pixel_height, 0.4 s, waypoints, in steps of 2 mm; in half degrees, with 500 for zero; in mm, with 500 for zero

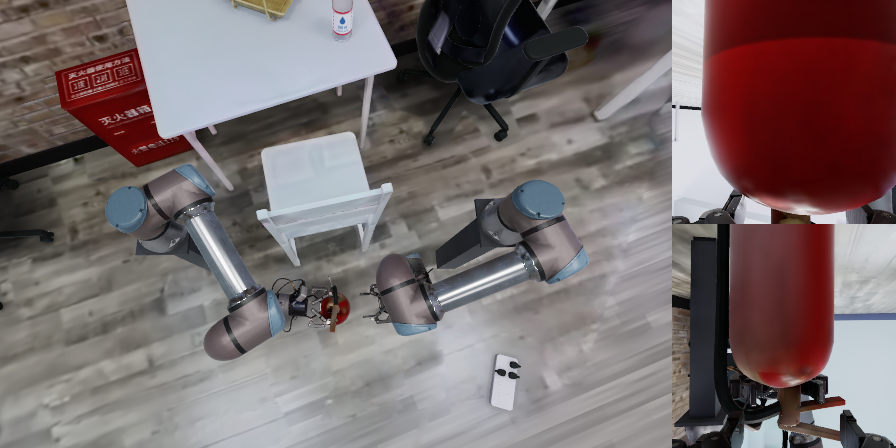R 88 1339 82, -99 1 -13, 13 0 -99, 74. L -2 1338 72, 100 5 -7, 7 0 100, 76. Camera 1769, -1 96 28, 100 1 0

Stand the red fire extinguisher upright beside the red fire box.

R362306215499500500501 L338309217500501500447
